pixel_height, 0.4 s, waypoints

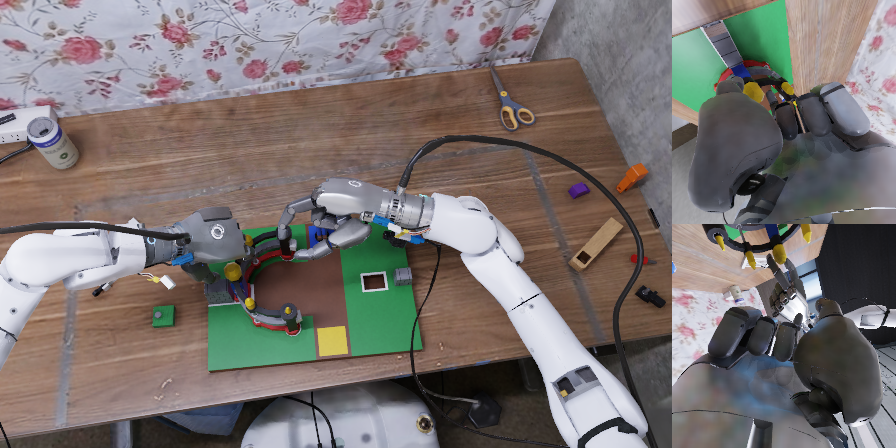R -68 758 349, -71 57 -40, 63 27 -73, 28, tips -67 -146 225, -64 -183 227, -24 -140 128, -9 -151 127, 10 -155 115. L -196 886 367, -18 97 19, 74 0 67, 41, tips -70 148 209, -69 198 210, -31 151 116, -11 156 108, 6 158 101. Camera 1037, 0 89 45, 100 0 0

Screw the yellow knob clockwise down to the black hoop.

R293244279500500500502t500500500i500501500 L229270149500442500502t500500500i500500500r500500500l500500500
